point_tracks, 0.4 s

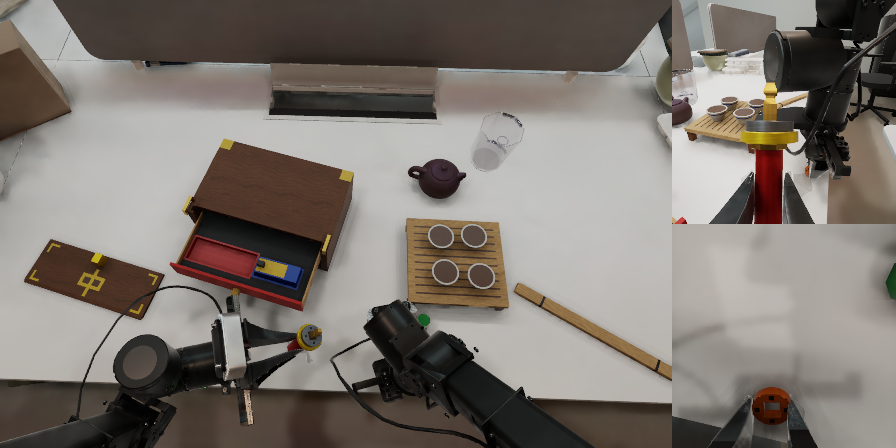R 107 246 700, -2 36 93, 97 -22 11, 22. L -58 168 596, 97 -18 13, 22 88 -43, 16. Camera 750, 0 -44 -90
0: (416.0, 372.0, 0.589)
1: (389.2, 378.6, 0.698)
2: (413.8, 371.7, 0.703)
10: (206.5, 364.5, 0.580)
11: (296.8, 358.1, 0.588)
12: (292.1, 332.2, 0.603)

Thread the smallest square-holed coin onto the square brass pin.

0: (418.3, 370.0, 0.574)
1: (397.1, 375.3, 0.685)
2: (409.0, 372.0, 0.687)
10: (206.5, 364.4, 0.579)
11: (295.8, 352.3, 0.591)
12: (293.2, 337.9, 0.600)
